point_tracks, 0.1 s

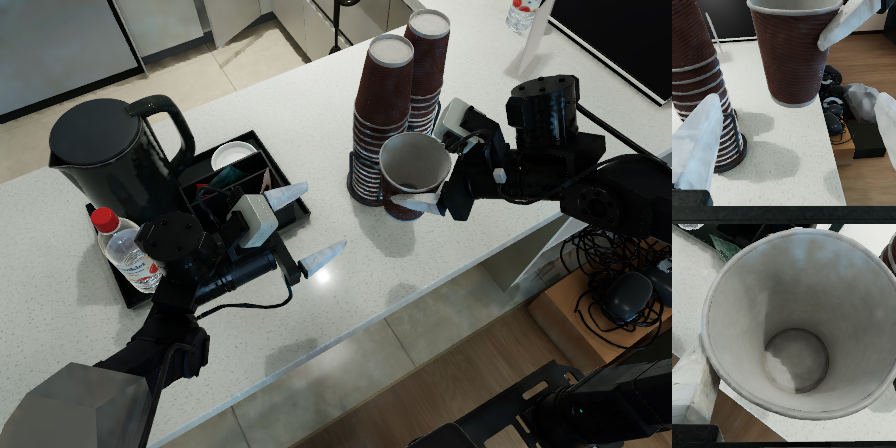R 101 -67 585, -77 -7 63, 42 -81 42, 82. L -22 -8 561, 87 -43 25, 50 79 -37, 84. Camera 736, 0 -50 -87
0: (510.4, 171.0, 0.509)
1: (401.1, 202.8, 0.564)
2: (428.5, 142.2, 0.607)
10: (227.7, 262.0, 0.531)
11: (339.7, 251.8, 0.542)
12: (298.5, 185.4, 0.580)

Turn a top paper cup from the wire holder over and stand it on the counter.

0: (529.8, 169.9, 0.526)
1: (421.7, 192.5, 0.586)
2: (452.8, 138.4, 0.625)
10: (227.3, 262.2, 0.533)
11: (339.4, 252.7, 0.543)
12: (297.3, 185.2, 0.583)
